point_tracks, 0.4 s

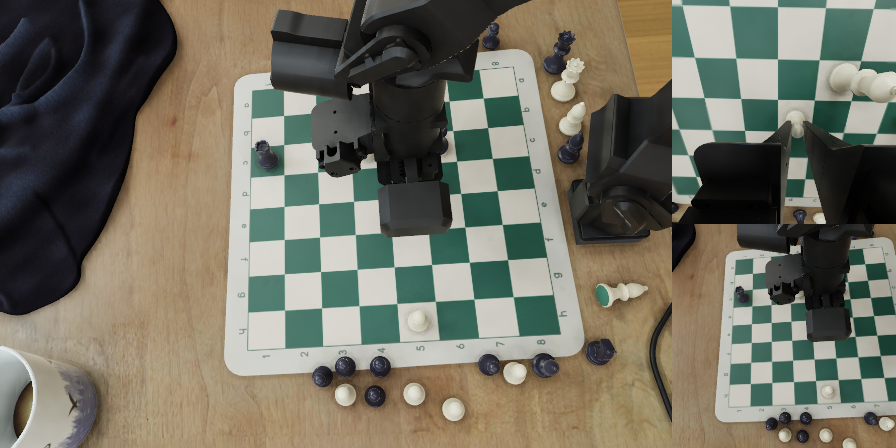R 74 -56 580, 10 35 93, -4 -94 35, 9. Camera 563, -10 -34 -93
0: (409.5, 107.9, 0.468)
1: (408.2, 182.9, 0.575)
2: (405.9, 158.1, 0.585)

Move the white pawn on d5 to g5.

0: (409.6, 98.9, 0.456)
1: (408.3, 173.5, 0.564)
2: (406.6, 155.8, 0.571)
